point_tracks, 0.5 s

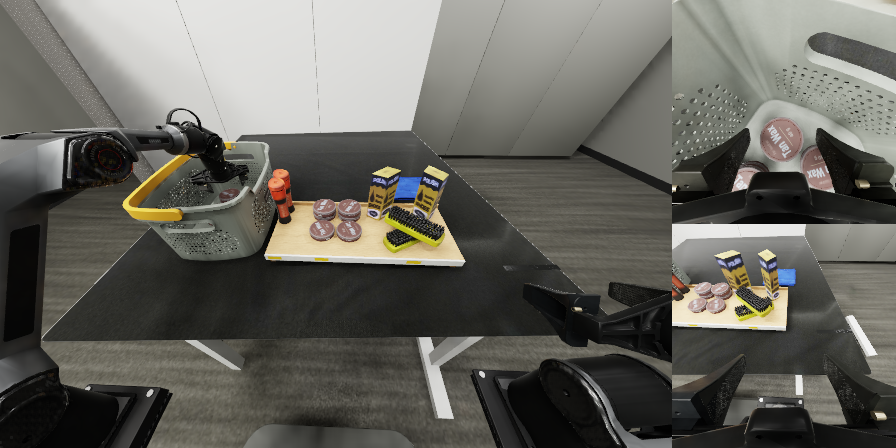R 311 86 250, 0 -7 100, 100 -2 0, 106. L -379 -135 680, -26 30 92, 88 -32 35, 90. Camera 439, -1 -73 -68
0: (802.7, 366.3, 0.131)
1: (530.2, 292.6, 0.250)
2: (629.0, 290.2, 0.250)
10: (216.1, 164.9, 0.570)
11: (243.1, 181.0, 0.699)
12: (209.0, 189.0, 0.660)

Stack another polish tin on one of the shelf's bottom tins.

0: (802.5, 366.3, 0.131)
1: (530.2, 292.6, 0.251)
2: (629.2, 290.2, 0.250)
10: (219.1, 174.6, 0.590)
11: (245.1, 188.4, 0.720)
12: (211.7, 196.6, 0.681)
